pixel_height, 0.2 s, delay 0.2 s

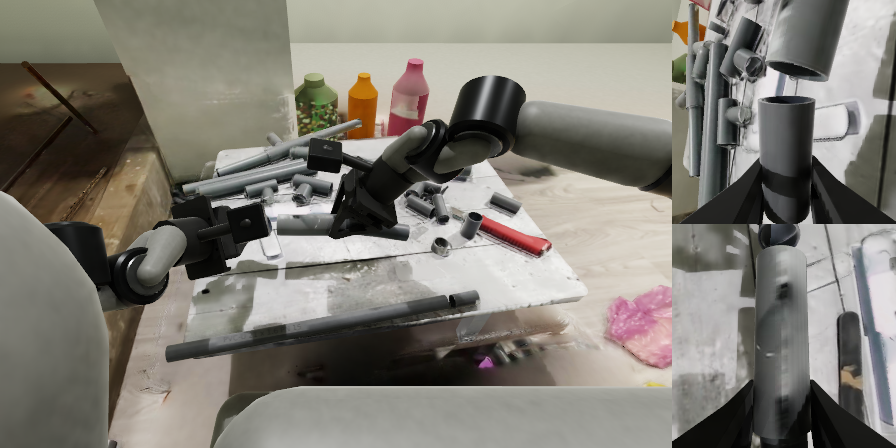R 2 363 349, -60 80 0, 0 0 100, 32. L -143 377 347, 40 59 70, 25 66 -70, 25. Base. Camera 440, 0 72 69, 100 0 0

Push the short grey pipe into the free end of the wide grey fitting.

R337225076500500500468 L253229067500500505475 B500500500
